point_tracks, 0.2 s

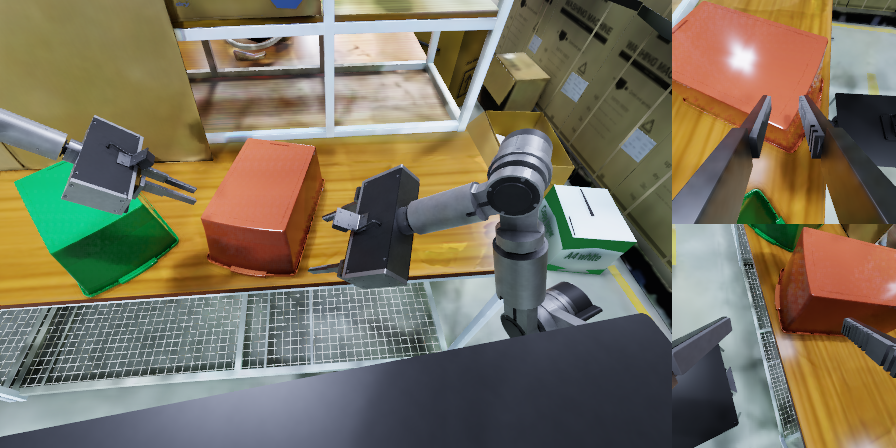R -23 32 543, -65 21 73, 21 -87 44, 92. L -282 -57 612, 68 30 66, 24 77 -59, 23. Base. Head -10 52. Camera 655, 0 -61 -79
0: (374.9, 229.1, 0.455)
1: (314.7, 274.0, 0.519)
2: (330.0, 214.5, 0.567)
10: (117.3, 167.8, 0.532)
11: (188.2, 202.2, 0.599)
12: (189.0, 186.2, 0.625)
base: (0.000, 0.000, 0.000)
head: (-0.173, 0.907)

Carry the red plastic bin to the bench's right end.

0: (374.8, 229.0, 0.455)
1: (314.7, 274.0, 0.518)
2: (330.0, 214.5, 0.567)
10: (117.2, 167.8, 0.532)
11: (188.3, 201.9, 0.600)
12: (189.0, 186.3, 0.624)
base: (0.010, -0.002, 0.003)
head: (-0.173, 0.905)
